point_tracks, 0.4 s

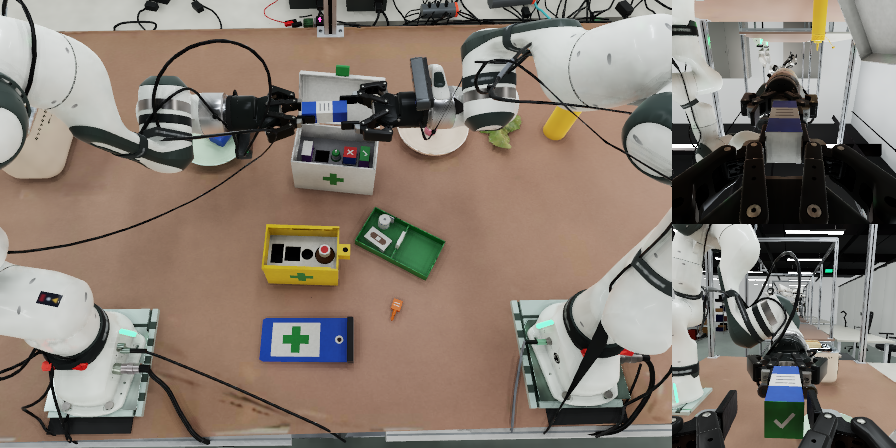R 16 -234 973, -100 5 -1, -5 -90 43, 64. L -56 -237 987, 100 -2 0, -1 -90 44, 33. Camera 1070, 0 -44 -90
0: (400.5, 110.3, 0.975)
1: (344.6, 129.0, 0.955)
2: (342.4, 97.0, 0.991)
10: (253.5, 113.7, 0.987)
11: (309.9, 103.1, 0.999)
12: (309.6, 122.8, 0.976)

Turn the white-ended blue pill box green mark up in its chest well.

0: (396.7, 110.2, 0.984)
1: (340.4, 116.7, 0.980)
2: (340.1, 107.2, 0.991)
10: (252.9, 113.9, 0.986)
11: (309.4, 109.4, 0.991)
12: (309.2, 116.8, 0.982)
